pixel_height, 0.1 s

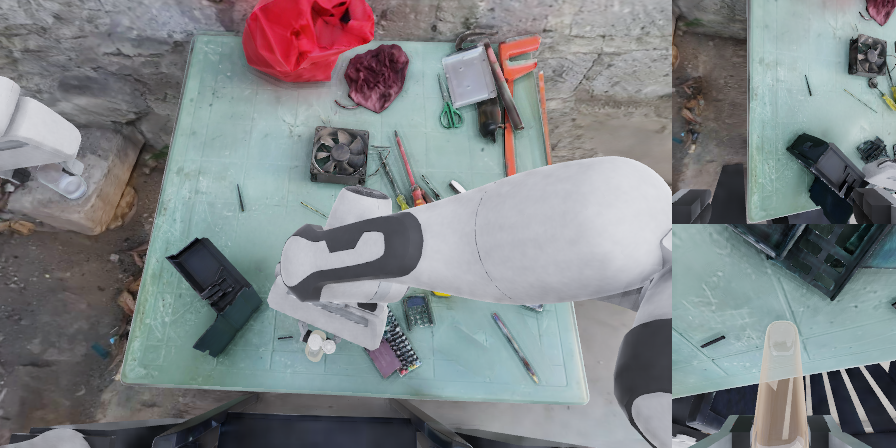R -32 783 107, -28 70 -66, 92 1 -38, 27. L -390 522 292, 29 96 -1, 96 -29 -3, 78. Camera 860, 0 92 38, 100 0 0

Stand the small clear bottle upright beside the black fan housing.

R317340077500500500532 L045171338500500500500
